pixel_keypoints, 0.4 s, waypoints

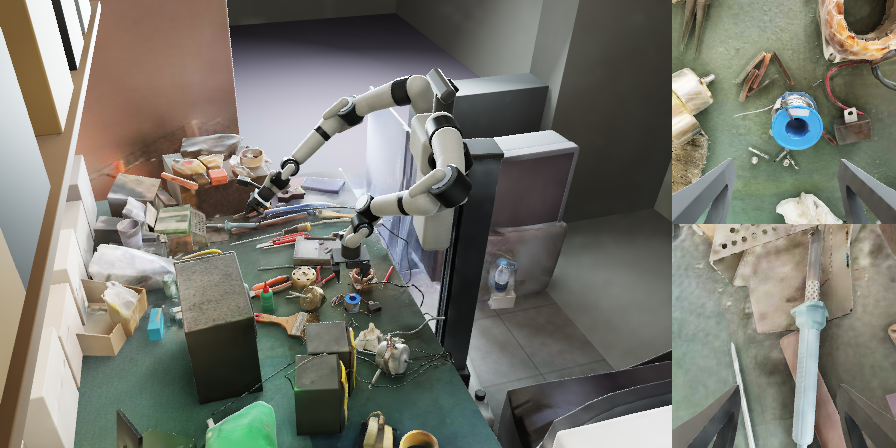R -317 -33 2116, -67 69 26, -3 -38 93, 59. L 40 161 1766, -2 83 56, 99 -6 13, 64. Camera 1244, 0 -83 -56

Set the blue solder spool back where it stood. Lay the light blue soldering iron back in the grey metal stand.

R439445501416488499419473503 L516533500530579500500583500
